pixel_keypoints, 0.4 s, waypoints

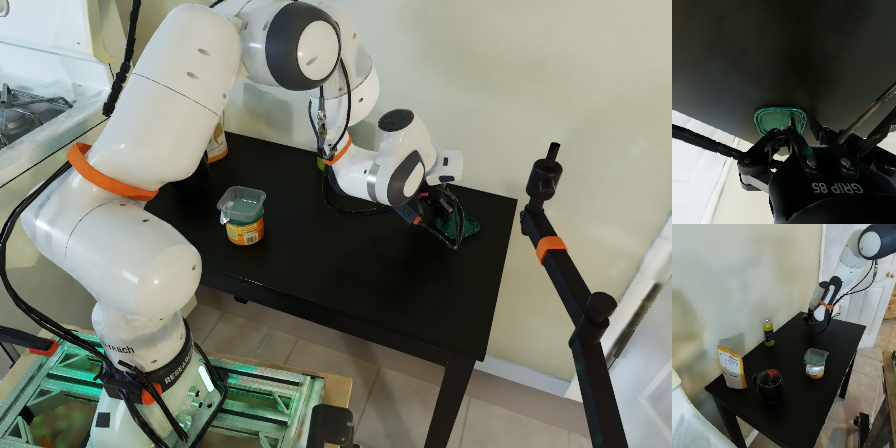R 252 -23 1200, 40 51 76, -50 -58 65, 33. Camera 792, 1 -75 -66

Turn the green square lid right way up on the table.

R591445502610496504598479500
